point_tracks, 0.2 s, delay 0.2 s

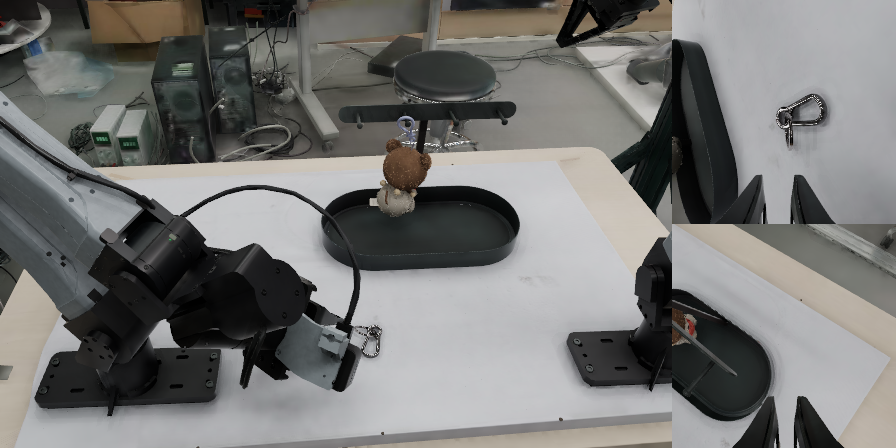R 306 -247 728, -44 39 81, 76 -32 57, 11. L -6 116 637, 66 18 73, -31 95 5, 15. Camera 557, 0 -77 -64
0: (651.9, -34.3, 0.631)
1: (563.1, 37.2, 0.719)
2: (575.5, 34.1, 0.737)
10: (249.3, 320.0, 0.550)
11: (326.0, 339.8, 0.638)
12: (335.5, 310.9, 0.636)

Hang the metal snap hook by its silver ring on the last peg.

0: (651.9, -34.4, 0.631)
1: (563.3, 37.1, 0.720)
2: (575.3, 34.2, 0.737)
10: (255.7, 324.9, 0.562)
11: (328.6, 343.9, 0.651)
12: (338.6, 316.7, 0.649)
